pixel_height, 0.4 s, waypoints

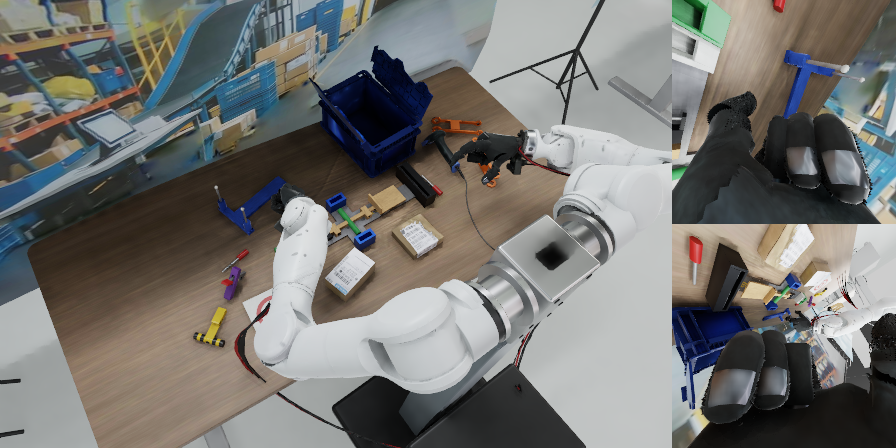R 345 969 757, -60 36 -72, 77 3 -63, 72, tips -44 -99 194, -36 -194 195, -19 -128 102, 4 -122 105, 16 -120 95. L -143 1098 716, -31 95 0, -25 -8 97, 37, tips -23 111 195, -23 162 198, -21 118 118, -1 114 120, 10 115 110. Camera 1187, 0 85 53, 100 0 0

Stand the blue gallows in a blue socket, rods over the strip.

R469175218500500500499t500500500i500500500 L254214092483517550503t500500500
